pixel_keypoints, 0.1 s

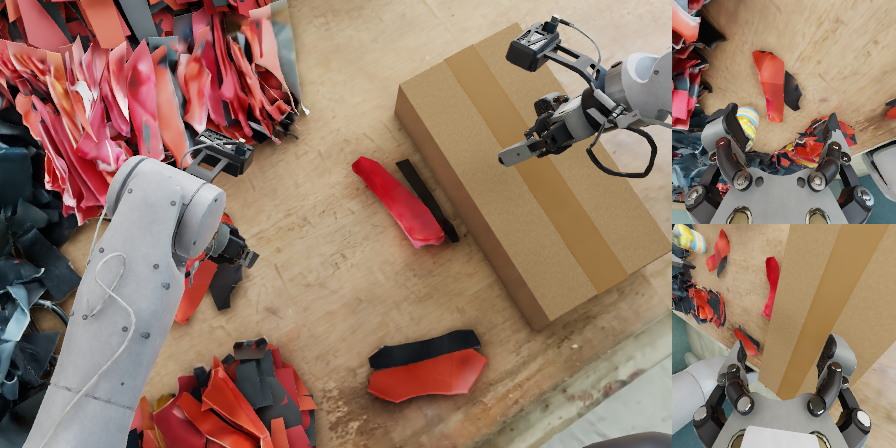R 234 -106 1010, -59 23 77, 60 -51 62, 102. L -159 24 1039, 4 17 99, 91 39 -10, 104. Camera 1119, 0 -26 -97

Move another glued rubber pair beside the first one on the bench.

R826329514717410497756349515 L362522547419570542341517541
